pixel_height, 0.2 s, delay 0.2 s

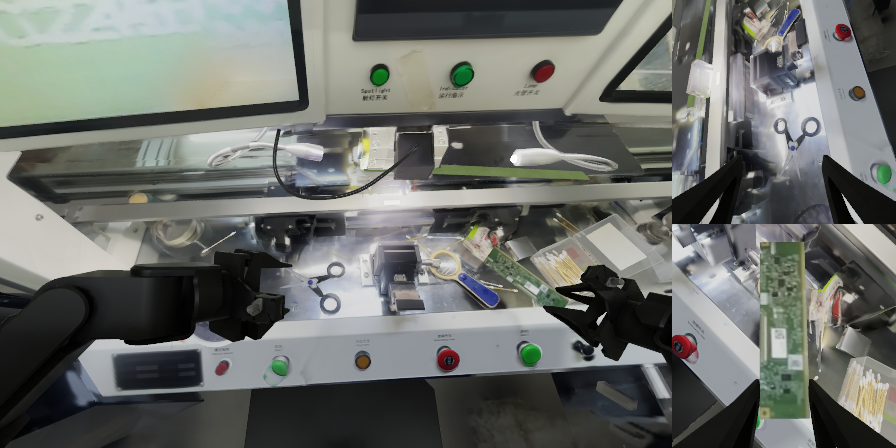R 372 497 139, -36 78 51, 67 -17 72, 38. L -78 422 137, 66 68 31, -5 45 -89, 61. Base. Camera 642, 0 87 50, 100 0 0

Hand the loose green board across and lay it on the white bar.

R503301174515465495489 L285289239505501495501 B500500500
